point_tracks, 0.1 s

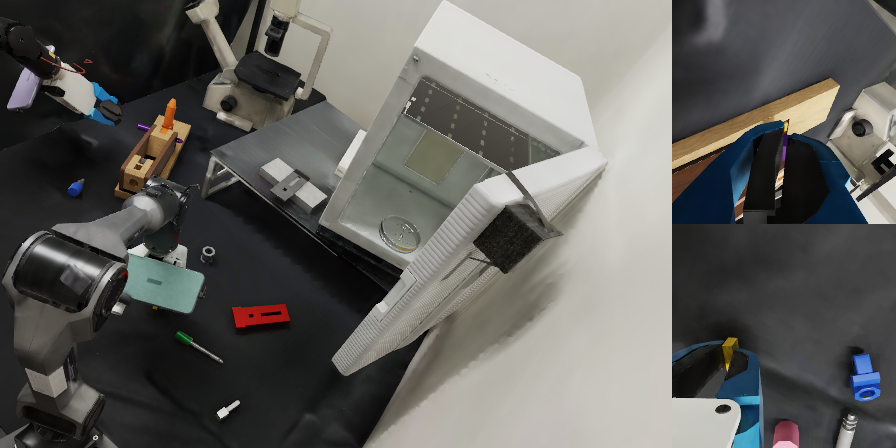R -359 151 926, -37 65 66, -93 -33 -19, 8. L -546 -266 1139, 15 24 96, 16 -96 21, 0. Camera 867, 37 -66 -66
0: (166.4, 263.3, 0.847)
1: (166.2, 300.7, 0.929)
2: (152.3, 296.5, 0.923)
10: (84.8, 92.9, 1.024)
11: (118.3, 113.9, 1.141)
12: (116.2, 121.3, 1.137)

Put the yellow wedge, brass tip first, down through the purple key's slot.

0: (166.2, 256.3, 0.824)
1: (165.7, 291.3, 0.912)
2: (155.7, 288.3, 0.908)
10: (84.8, 92.9, 1.024)
11: (118.4, 113.9, 1.141)
12: (116.3, 121.2, 1.137)
